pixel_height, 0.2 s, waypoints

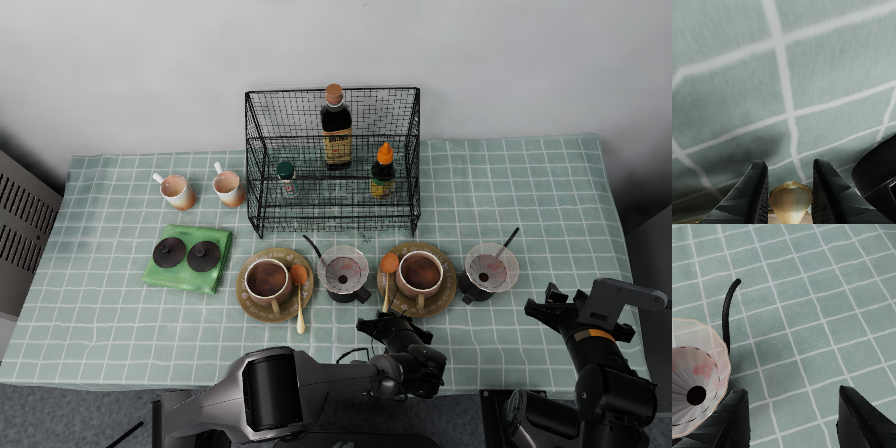R 341 670 186, 21 66 72, 96 1 -29, 36. L 60 845 192, -18 81 56, -94 -30 13, 16. Camera 873, -4 90 43, 100 5 0

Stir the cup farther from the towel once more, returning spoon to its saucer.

R566294203500500500499 L384319021501501504484
